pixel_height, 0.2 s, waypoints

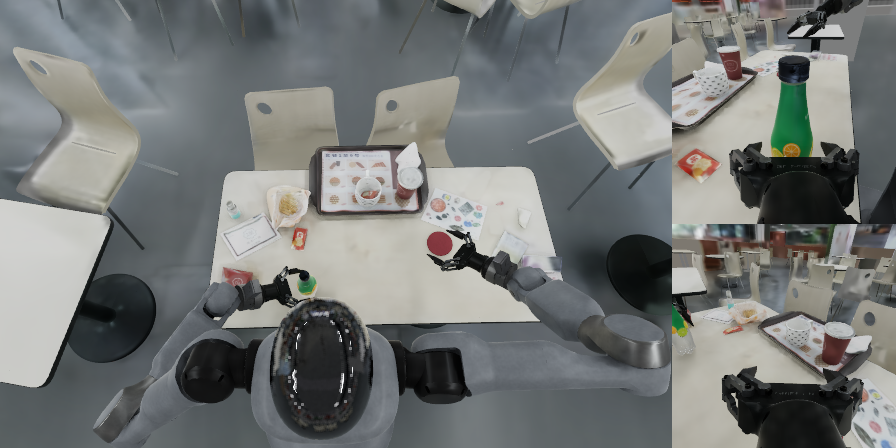R 322 1187 395, -67 47 58, 65 0 76, 101. L -78 1275 280, 80 53 29, 33 0 -94, 92. Camera 1363, 1 93 36, 100 -1 0

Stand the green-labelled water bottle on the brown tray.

R436242176500500500501 L309284088500500500460
